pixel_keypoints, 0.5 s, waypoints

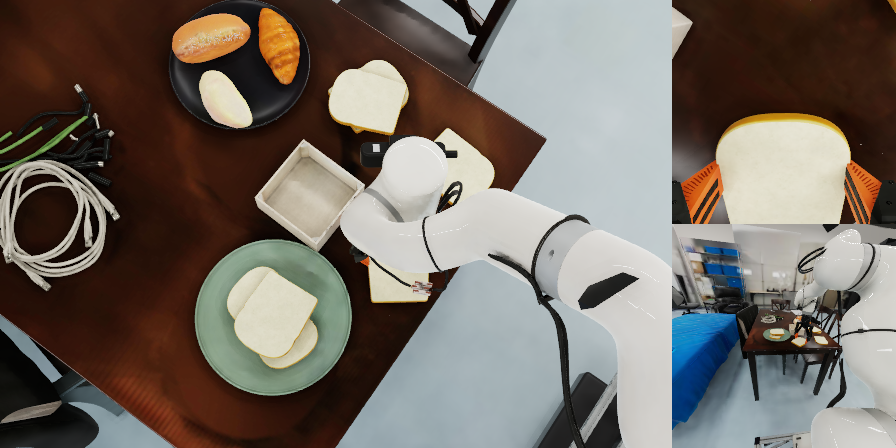R 106 58 1454, 1 33 94, 100 -3 0, 97. Camera 1429, 0 -25 -97

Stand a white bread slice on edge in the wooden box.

R567507471528543473595540473
